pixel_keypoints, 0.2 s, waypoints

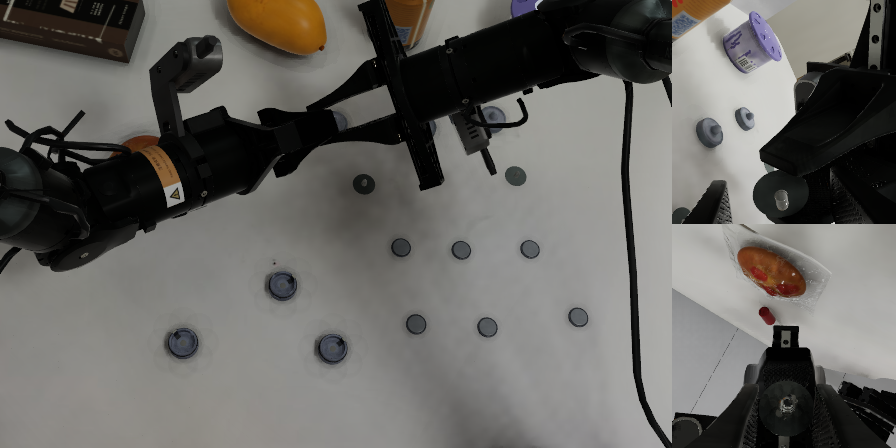R -7 -90 681, -90 27 35, 33 93 14, 22. L -25 -84 677, 78 -35 52, 54 -7 -84, 41. Camera 708, 10 -38 -92

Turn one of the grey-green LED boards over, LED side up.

R621280502486319501499377500 L358421504492347506460363500
